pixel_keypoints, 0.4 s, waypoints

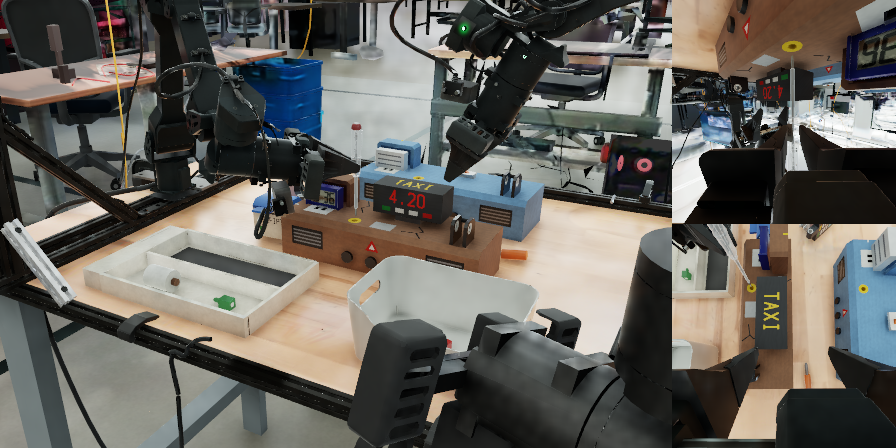R 184 -84 911, -38 74 56, 49 -35 80, 79. L 21 -85 907, 95 7 30, -25 -38 89, 12. Camera 426, -1 -92 -38

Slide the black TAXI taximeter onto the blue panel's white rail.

R639299486579416485606389490 L434400500512410494516415506
